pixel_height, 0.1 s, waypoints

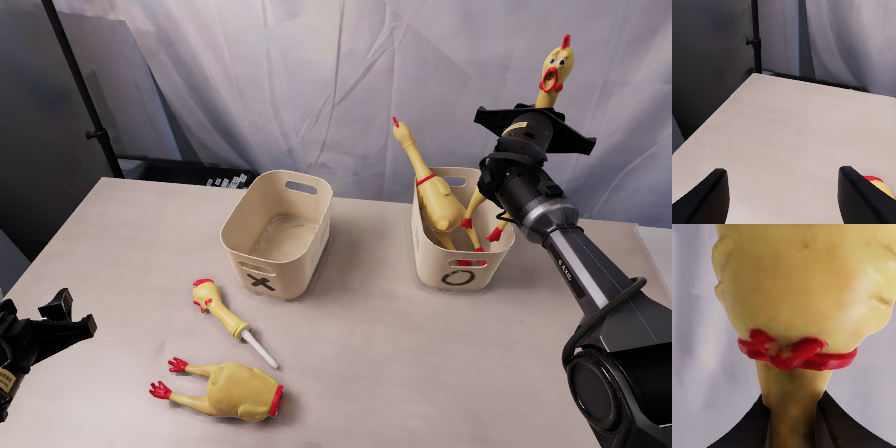R 321 350 562, 51 17 84, -85 0 52, 18. L -374 437 271, -26 37 89, 96 3 27, 58. Camera 727, 0 73 68, 100 0 0

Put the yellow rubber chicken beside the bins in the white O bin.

R537117377501498498482 L035305290499500500501
